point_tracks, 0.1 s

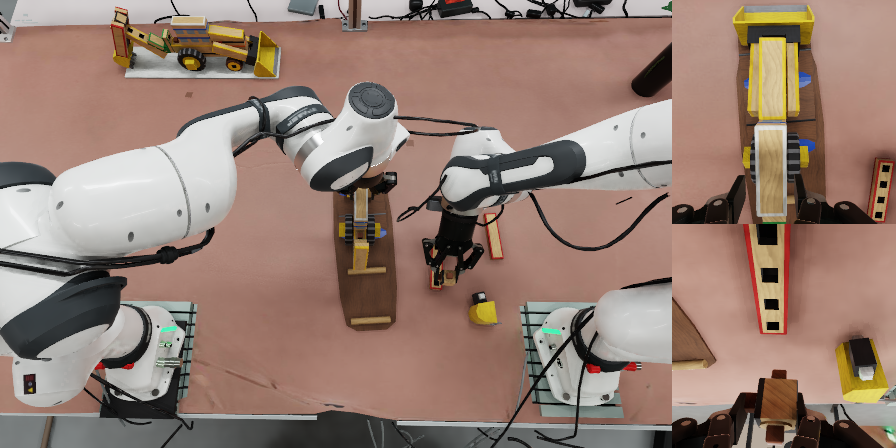R 261 125 955, -7 89 45, 99 10 -5, 43. L 59 -67 913, 2 32 95, 100 1 -3, 44. Camera 1057, -3 -31 -95
0: (455.8, 232.0, 0.902)
1: (432.5, 275.3, 0.957)
2: (459.1, 278.1, 0.954)
10: (364.3, 171.2, 0.799)
11: (376.2, 194.7, 0.912)
12: (347.8, 194.4, 0.914)

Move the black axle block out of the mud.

0: (448.9, 232.7, 0.916)
1: (435.7, 276.2, 0.970)
2: (445.0, 277.0, 0.969)
10: (364.3, 171.3, 0.800)
11: (376.2, 194.8, 0.912)
12: (347.8, 194.4, 0.914)
